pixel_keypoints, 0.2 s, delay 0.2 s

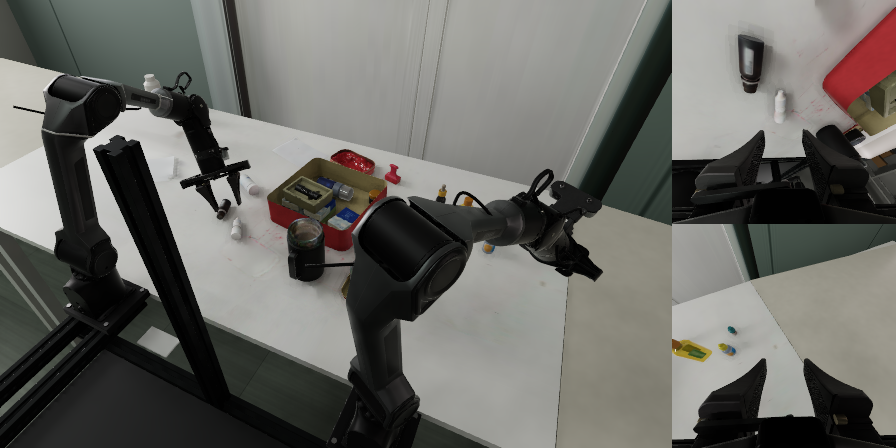R 394 52 735, 57 26 78, 58 55 -61, 49. L -259 -52 983, 29 90 32, 96 -29 -4, 50. Camera 703, 0 -74 -67

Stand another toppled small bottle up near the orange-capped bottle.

R708520500702526502739562498 L380415526408482515384492515
